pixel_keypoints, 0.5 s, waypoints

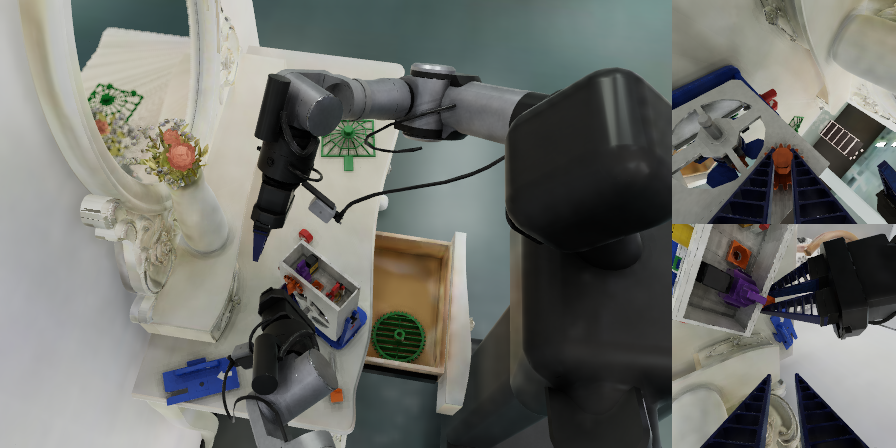R -136 52 967, -23 87 44, -10 43 -90, 26. L -92 125 1021, -14 -37 92, -57 -73 -38, 18. Camera 1124, 0 -49 -87

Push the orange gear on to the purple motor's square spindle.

R436453500427535498421552503 L456653501441582495462618506
